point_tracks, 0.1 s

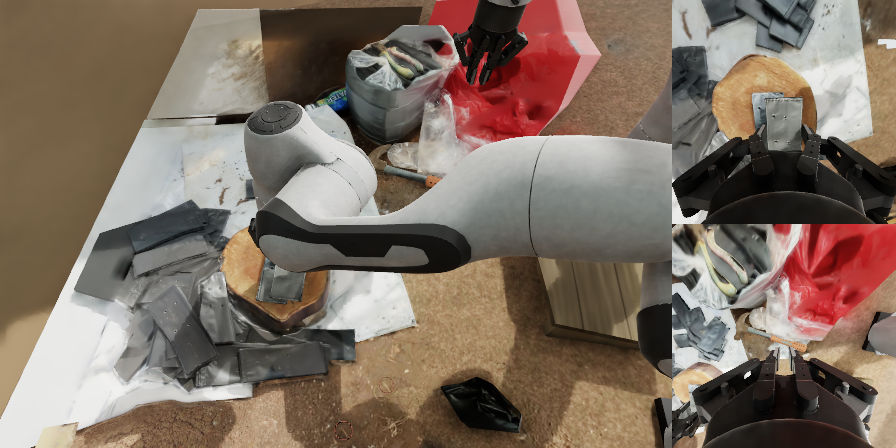R 271 -285 815, 0 55 83, 100 -1 1, 16. L -81 57 791, -2 57 82, 99 11 -5, 54. Camera 806, 0 -55 -83
0: (498.6, 13.5, 0.715)
1: (469.1, 74.2, 0.815)
2: (488.0, 74.1, 0.815)
10: (287.4, 216.6, 0.693)
11: (312.1, 256.9, 0.789)
12: (272.7, 252.5, 0.793)

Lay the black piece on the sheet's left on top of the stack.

0: (498.4, 13.5, 0.715)
1: (469.0, 74.2, 0.815)
2: (488.0, 74.1, 0.815)
10: (275.4, 212.9, 0.701)
11: (298.9, 251.1, 0.800)
12: (267.2, 248.3, 0.803)
